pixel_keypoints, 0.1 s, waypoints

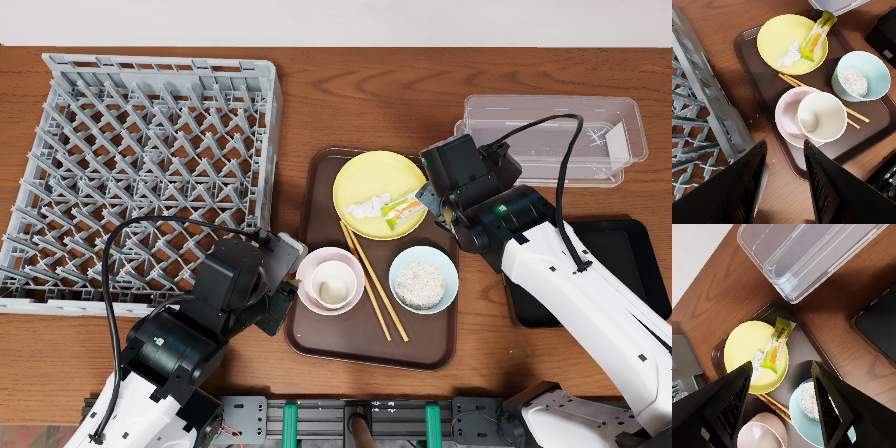R 183 -40 692, 11 -19 98, 73 68 5, 62. L -76 85 663, 39 -18 90, 82 51 -26, 37. Camera 791, -1 -34 -94

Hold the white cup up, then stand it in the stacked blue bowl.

R573449524568417525599480505 L404619488466591488439562487
